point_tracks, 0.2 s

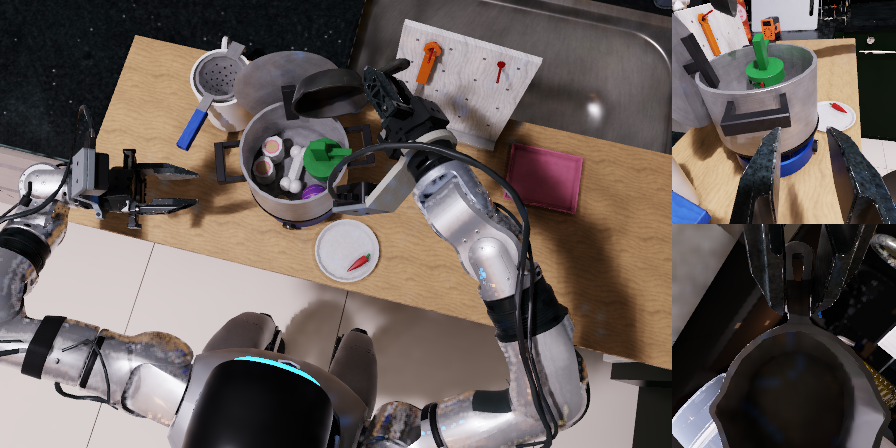R 44 -155 612, -42 -80 43, 67 4 74, 17. L -183 -44 725, 100 -1 1, 2 98 -18, 29. Camera 848, 0 -25 -97
0: (433.6, 162.6, 0.560)
1: (366.4, 73.0, 0.599)
2: (388.3, 81.1, 0.626)
10: (93.0, 189.7, 0.724)
11: (189.0, 207.7, 0.721)
12: (190.2, 169.6, 0.730)

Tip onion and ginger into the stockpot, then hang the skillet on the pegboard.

0: (471.0, 157.5, 0.556)
1: (425.2, 78.2, 0.625)
2: (439.1, 83.9, 0.635)
10: (93.2, 189.8, 0.724)
11: (189.1, 208.0, 0.721)
12: (190.3, 169.6, 0.730)
